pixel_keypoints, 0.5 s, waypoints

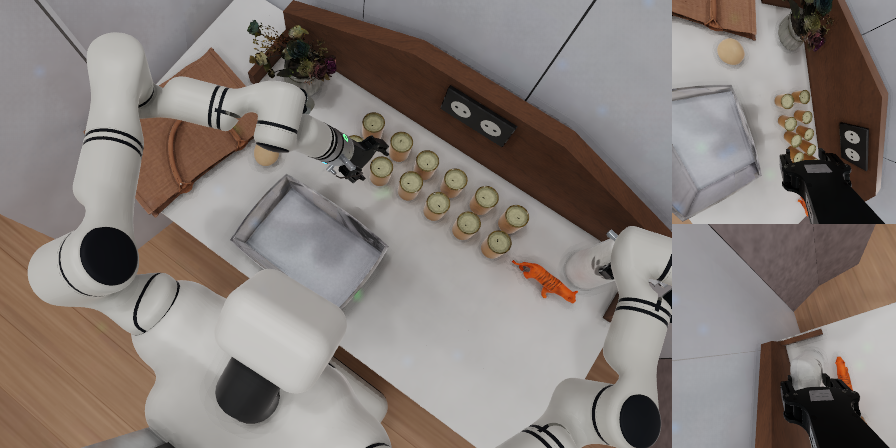R 534 63 946, 36 6 93, -69 69 22, 61. L 68 -117 981, 45 8 89, 67 -69 -28, 61. Camera 1118, -1 -27 -96

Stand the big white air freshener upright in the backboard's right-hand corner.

R800554411807528420766579423 L508391500550385499520434501
